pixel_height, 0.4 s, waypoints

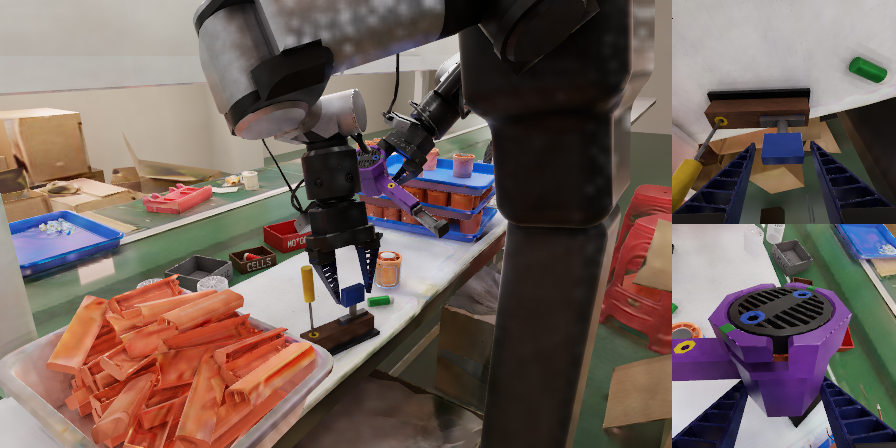R 88 266 1019, -70 68 -22, -53 -28 80, 68. L 24 358 668, 14 97 -20, 80 1 59, 60. Camera 439, 0 34 94, 100 1 0

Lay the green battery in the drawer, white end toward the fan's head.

R376182172500500500458 L349269118500500500501
